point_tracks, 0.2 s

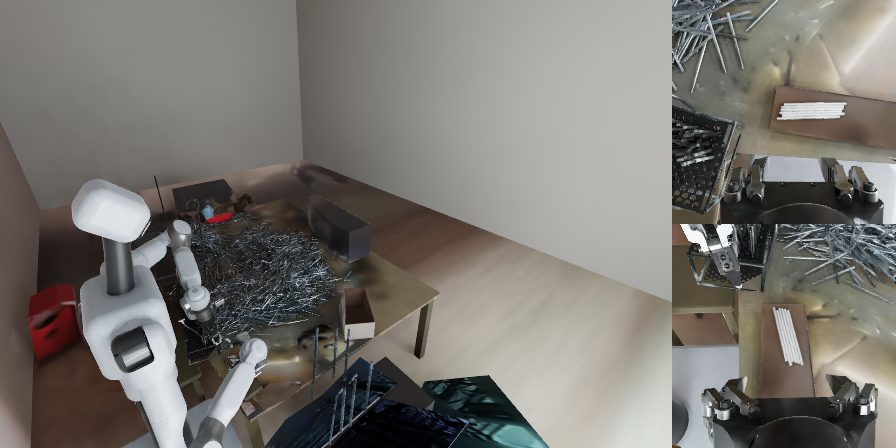R -402 613 1372, -36 52 77, 79 -27 55, 87. L -527 541 1412, 8 85 52, 73 30 -61, 54. Camera 1263, 0 -90 -45
0: (246.7, 360.8, 1.279)
1: (230.7, 372.6, 1.342)
2: (254.5, 359.8, 1.401)
10: (209.3, 327.7, 1.349)
11: (221.5, 350.6, 1.389)
12: (213.1, 341.6, 1.435)

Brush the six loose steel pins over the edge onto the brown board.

0: (247.0, 360.0, 1.277)
1: (231.1, 371.8, 1.342)
2: (254.9, 358.9, 1.400)
10: (209.3, 327.7, 1.349)
11: (221.4, 350.5, 1.390)
12: (213.2, 341.7, 1.434)
